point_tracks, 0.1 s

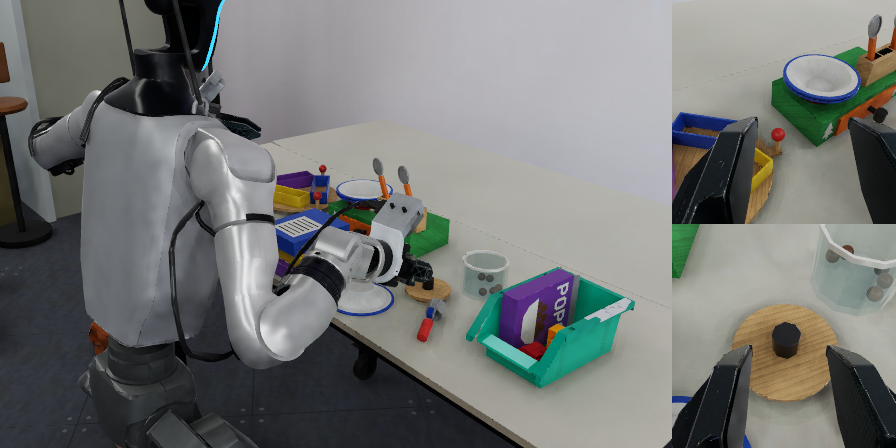R 114 64 1036, 59 18 79, 74 27 -61, 34. L -143 -162 1266, 97 18 15, 8 33 -94, 41. Camera 526, 0 -92 -40
0: (369.8, 256.7, 0.941)
1: (401.3, 263.0, 1.052)
2: (431.7, 274.8, 1.019)
10: (184.7, 117.5, 1.248)
11: (253.5, 135.1, 1.237)
12: (254.3, 127.5, 1.294)

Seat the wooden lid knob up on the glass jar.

0: (371.9, 259.6, 0.949)
1: (404.0, 265.8, 1.059)
2: (433.6, 277.6, 1.026)
10: (184.7, 117.5, 1.248)
11: (253.5, 135.1, 1.236)
12: (254.3, 127.4, 1.295)
